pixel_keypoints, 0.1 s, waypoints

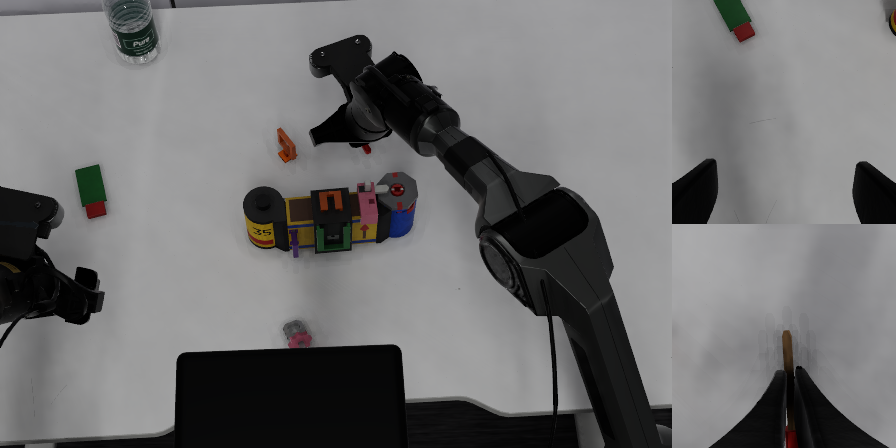R 28 -123 1290, -14 9 99, 92 -35 17, 4. L -291 60 1054, 11 -1 99, 97 20 -11, 70. Camera 1144, 0 -45 -89

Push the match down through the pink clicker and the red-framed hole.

R539325494515361495529355494 L191597500275596501202574499
